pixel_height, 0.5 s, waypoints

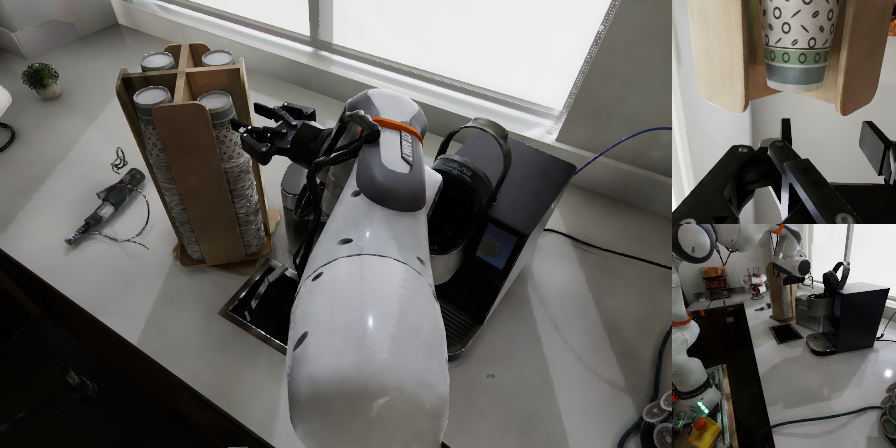R -148 420 614, -83 -3 55, -56 0 -83, 54. Camera 866, 0 75 66, 100 0 0

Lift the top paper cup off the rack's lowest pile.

R244113440500502500501
